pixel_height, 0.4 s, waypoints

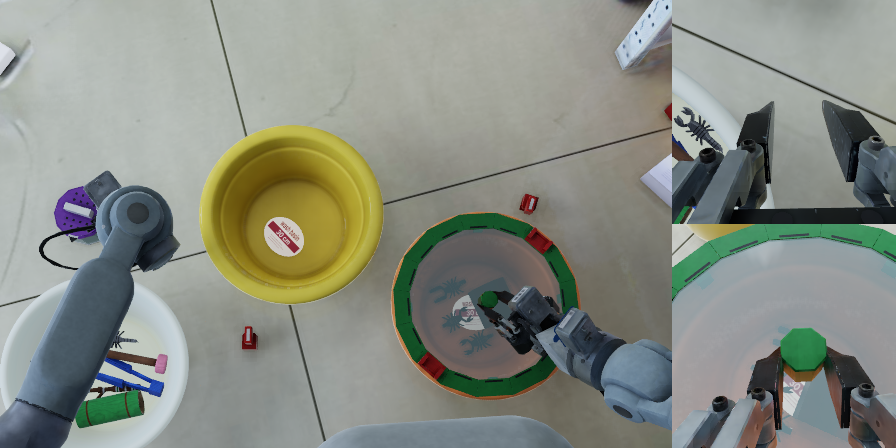R 237 1296 189, -51 73 46, 67 0 75, 26. L -310 1310 269, -20 98 7, 76 10 64, 32. Camera 1433, 0 97 23, 100 0 0

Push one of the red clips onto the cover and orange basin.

R488301136500500500474 L224314114492556488501
